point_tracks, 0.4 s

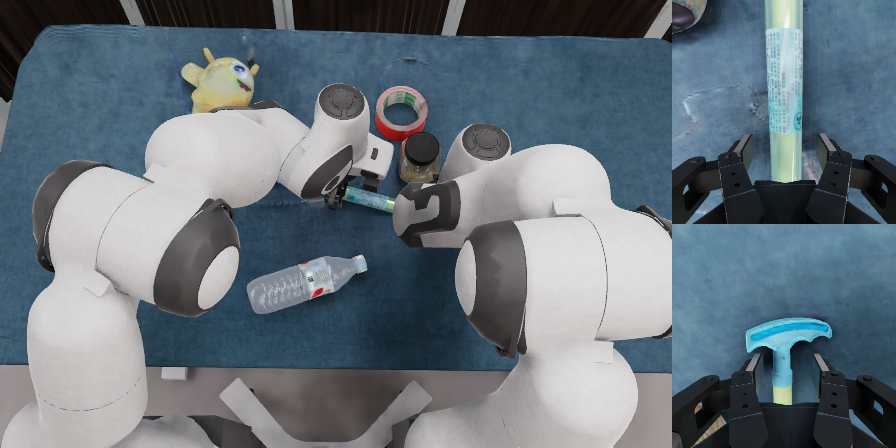R 214 -9 1220, -1 34 94, -29 90 -33, 42. L 10 -70 1244, 0 35 94, -28 90 -33, 56. Camera 1173, 0 -34 -94
0: (458.4, 195.6, 1.107)
1: (450.3, 204.9, 1.230)
2: (442.7, 233.7, 1.209)
10: (341.2, 162.1, 1.131)
11: (335.4, 205.8, 1.231)
12: (346.2, 171.9, 1.256)

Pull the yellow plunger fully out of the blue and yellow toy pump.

0: (457.7, 194.7, 1.107)
1: (449.9, 203.9, 1.230)
2: (442.6, 232.9, 1.210)
10: (340.1, 162.8, 1.130)
11: (334.3, 206.5, 1.230)
12: (345.2, 172.5, 1.255)
